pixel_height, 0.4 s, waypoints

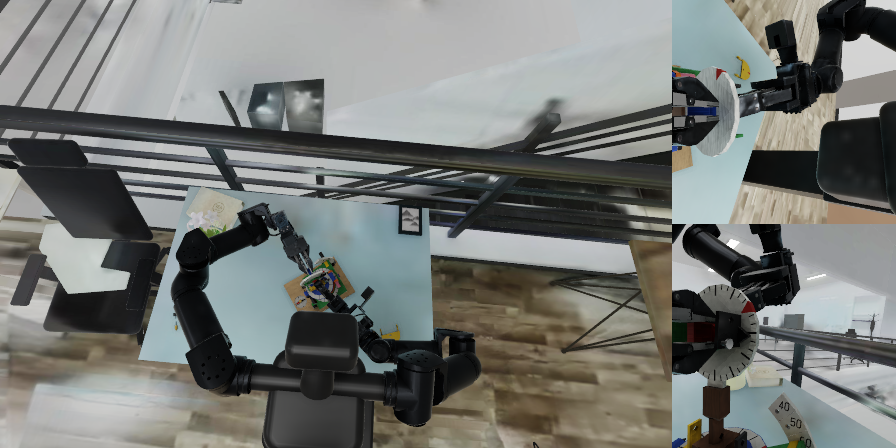R -42 1149 218, -69 7 72, 12 99 2, 18. L -79 1119 270, 46 48 -75, -88 13 -46, 8. Camera 1427, 2 93 37, 100 -2 0

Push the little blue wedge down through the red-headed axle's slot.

R319285278500500500482 L309270302500500500492
